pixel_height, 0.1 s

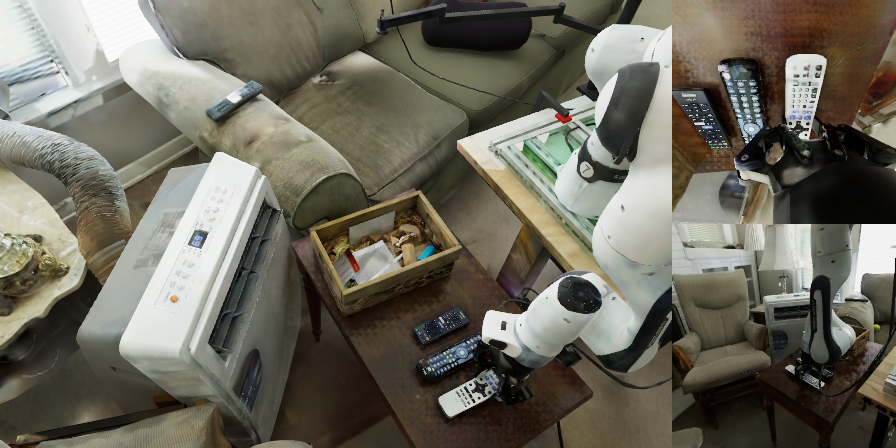R 312 1002 327, -22 97 -11, 44 0 -90, 48. Camera 1023, 0 80 60, 100 0 0

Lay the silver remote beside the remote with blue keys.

R486384022500501501460
